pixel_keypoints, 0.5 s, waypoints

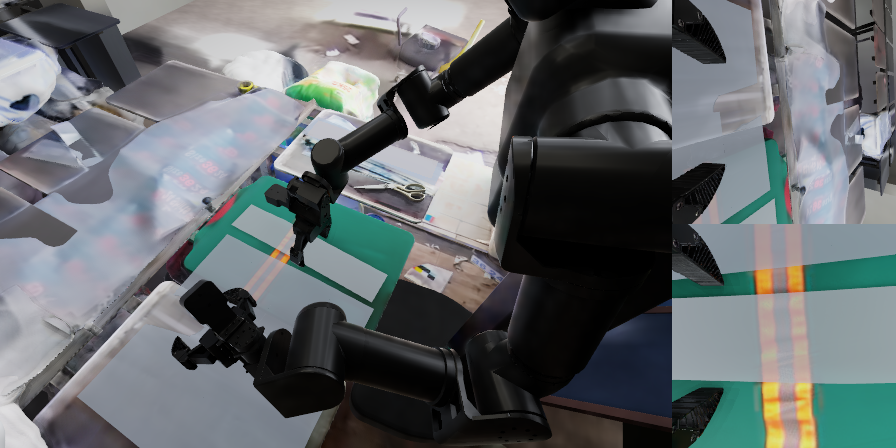R -68 81 946, -2 61 79, 53 -66 53, 105. L -266 185 655, -67 -4 74, 60 -63 50, 105. Camera 799, 1 -61 -79

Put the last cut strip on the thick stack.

R475507511465564514487522508
